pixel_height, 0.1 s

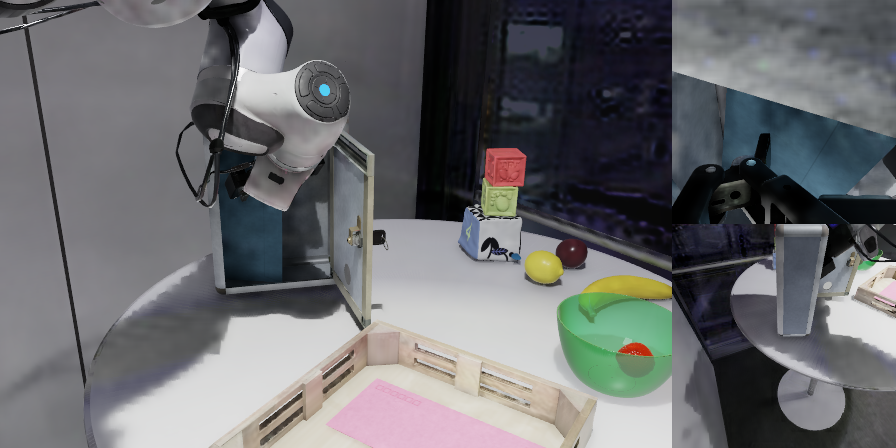R -111 316 960, -28 58 77, 89 -14 43, 81. Camera 473, 0 37 93, 100 0 0

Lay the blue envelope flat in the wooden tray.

R267189155500500500501
